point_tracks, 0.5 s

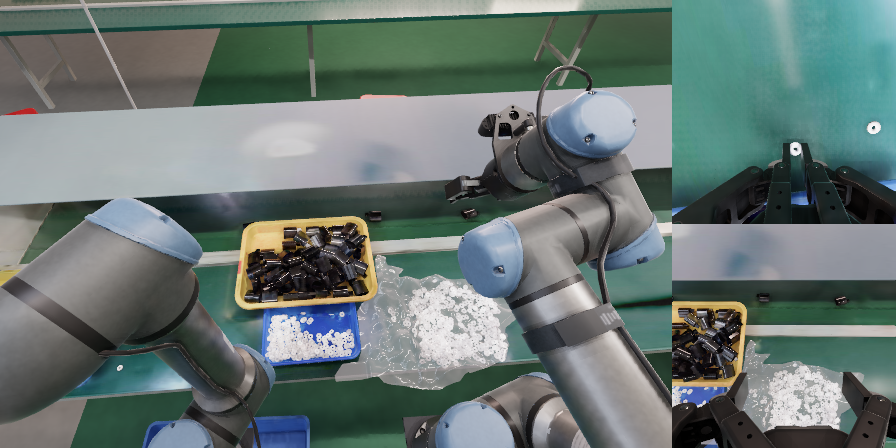R 268 -52 685, -5 18 98, 100 -7 6, 88. L -553 281 923, 1 64 77, -12 76 -63, 12. Camera 908, -1 -64 -77
0: (506.6, 177.9, 0.568)
1: (447.1, 198.9, 0.682)
2: (501.1, 195.5, 0.689)
10: (100.0, 310.9, 0.831)
11: (120.8, 337.6, 0.913)
12: (126.9, 325.9, 0.933)

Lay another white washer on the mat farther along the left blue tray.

0: (506.6, 177.9, 0.568)
1: (447.1, 198.9, 0.682)
2: (501.1, 195.4, 0.689)
10: (101.3, 311.9, 0.835)
11: (122.1, 338.1, 0.918)
12: (127.9, 326.8, 0.937)
